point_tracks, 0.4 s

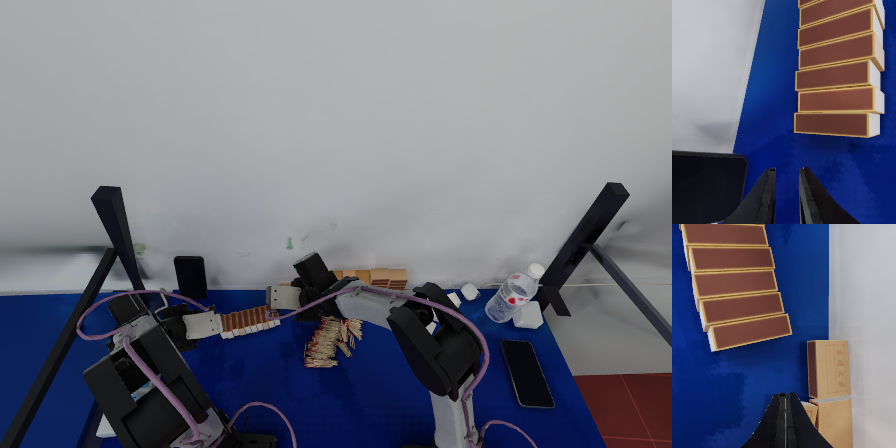R -115 203 888, -56 26 79, -3 -96 29, 0. L -323 232 841, 30 1 95, 24 97 -9, 12. Camera 865, 2 -67 -74
0: (315.4, 298.1, 0.793)
1: (291.6, 306.2, 0.885)
2: (291.6, 298.3, 0.890)
10: (166.6, 333.0, 0.727)
11: (205.6, 325.2, 0.840)
12: (202.9, 312.3, 0.843)

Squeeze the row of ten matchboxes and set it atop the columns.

0: (313.0, 297.2, 0.793)
1: (288.2, 305.6, 0.882)
2: (288.1, 297.7, 0.888)
10: (168.9, 335.7, 0.728)
11: (209.6, 327.5, 0.839)
12: (206.9, 314.8, 0.842)
